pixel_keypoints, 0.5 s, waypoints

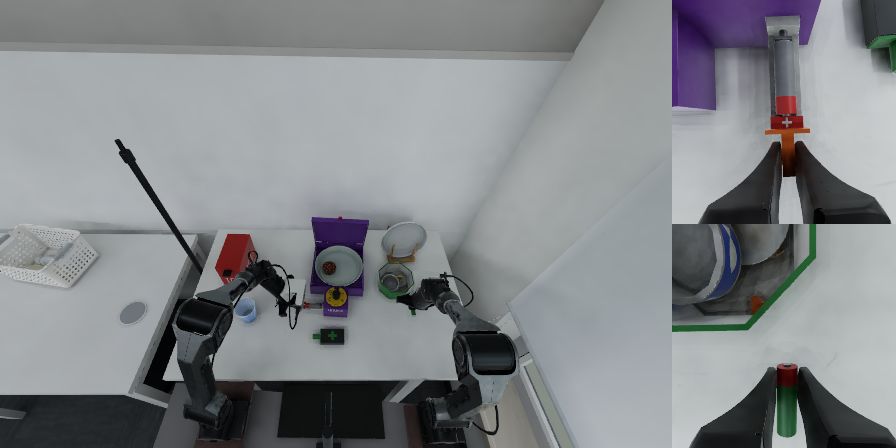R 269 283 936, -2 47 88, 100 5 0, 14. L -138 282 946, 39 63 67, -5 75 -66, 8. Camera 934, 2 -66 -75

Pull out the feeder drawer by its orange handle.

R587609500573620500579621500 L443596500460628494462611505
